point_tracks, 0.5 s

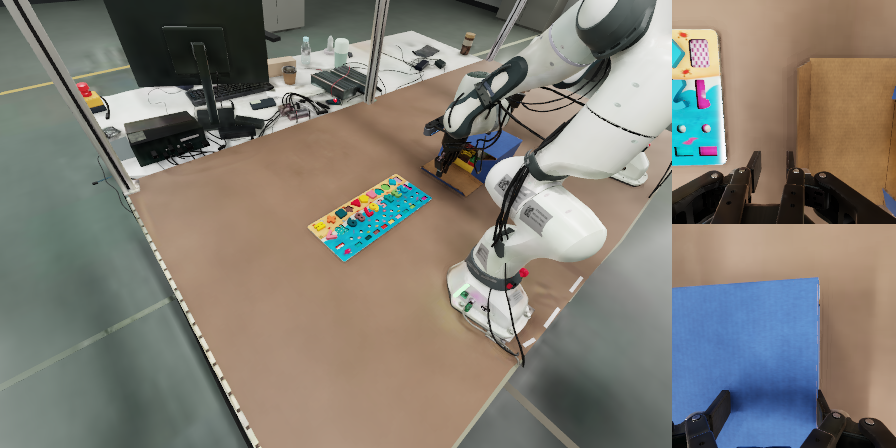R 639 -377 1251, -24 75 62, 71 -30 64, 80. L 390 -193 1117, -3 64 77, 74 -50 45, 28. Camera 752, 8 -66 -75
0: (508.6, 103.3, 1.177)
1: (486.6, 133.6, 1.219)
2: (495.9, 131.1, 1.283)
10: (452.8, 143.9, 1.025)
11: (445.9, 168.8, 1.128)
12: (438.2, 174.3, 1.106)

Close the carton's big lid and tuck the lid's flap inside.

0: (508.3, 104.5, 1.181)
1: (486.5, 134.7, 1.223)
2: (495.8, 132.1, 1.287)
10: (450.4, 150.3, 1.039)
11: (442.8, 175.0, 1.141)
12: (435.4, 180.1, 1.118)
